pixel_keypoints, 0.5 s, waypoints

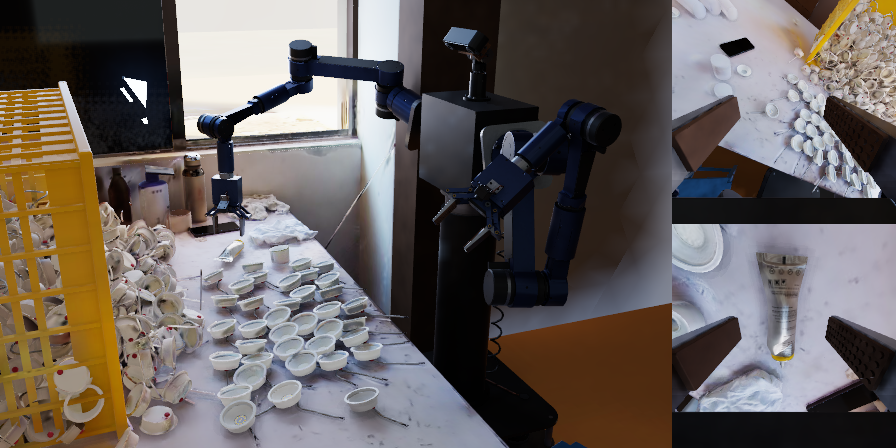R -325 31 2140, -1 94 34, -98 -8 20, 75. L 215 24 1325, -72 70 -2, -61 -61 50, 75. Camera 845, 0 -94 -34

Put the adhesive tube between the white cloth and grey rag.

R395485517410541517386538516
